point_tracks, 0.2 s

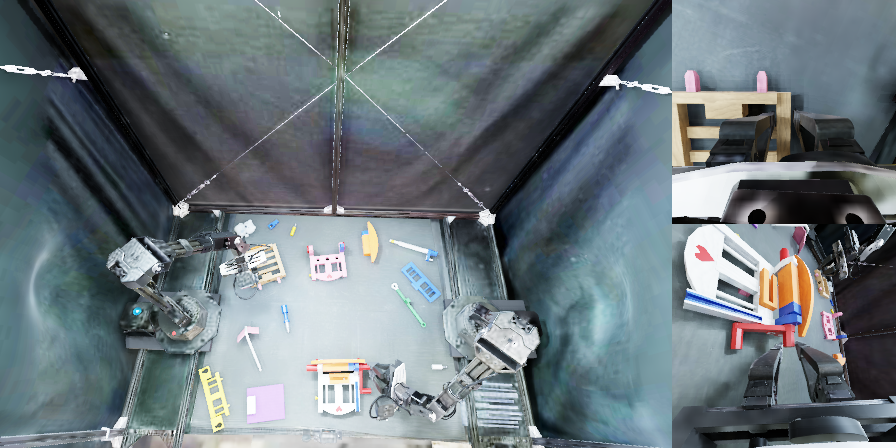R 107 439 1087, -72 -22 65, 0 -95 -32, 17. L -296 193 1247, 8 70 71, -93 31 -19, 18. Camera 1215, 2 -47 -88
0: (404.6, 388.8, 1.009)
1: (370.9, 373.2, 1.093)
2: (371.3, 363.1, 1.081)
10: (241.8, 257.7, 1.161)
11: (245.8, 281.2, 1.243)
12: (256.6, 277.5, 1.250)

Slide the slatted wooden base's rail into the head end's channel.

0: (404.6, 388.8, 1.009)
1: (371.0, 370.8, 1.091)
2: (371.2, 365.5, 1.084)
10: (241.8, 257.8, 1.161)
11: (248.4, 280.4, 1.244)
12: (254.0, 278.5, 1.248)
